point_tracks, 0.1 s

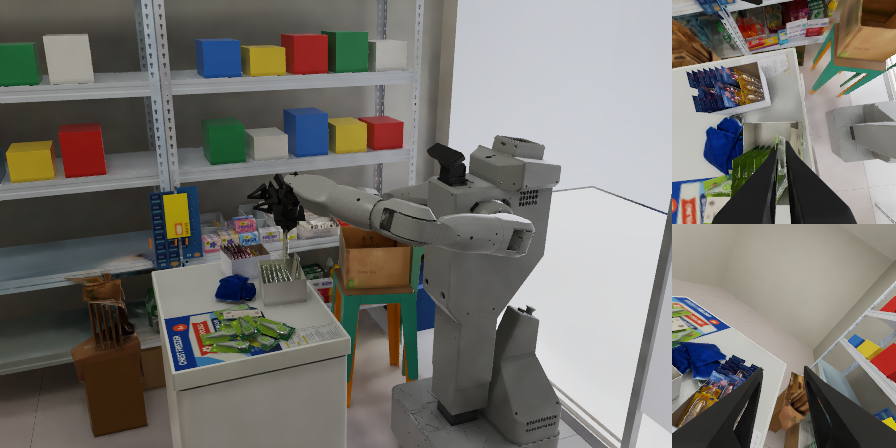R -296 -79 2127, -83 22 -52, -49 -73 47, 49. L -169 21 1997, -17 64 75, 97 -2 24, 8. Base. Camera 904, 0 -94 -34
0: (282.6, 195.3, 2.189)
1: (257.5, 208.8, 2.110)
2: (249.3, 195.0, 2.143)
10: (289.9, 206.5, 1.907)
11: (290.0, 230.1, 2.000)
12: (281.7, 230.3, 1.993)
base: (0.000, 0.000, 0.000)

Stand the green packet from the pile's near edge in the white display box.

0: (282.6, 195.3, 2.188)
1: (257.5, 208.8, 2.110)
2: (249.2, 195.0, 2.143)
10: (291.2, 213.9, 1.918)
11: (290.2, 236.9, 2.011)
12: (284.3, 237.1, 2.006)
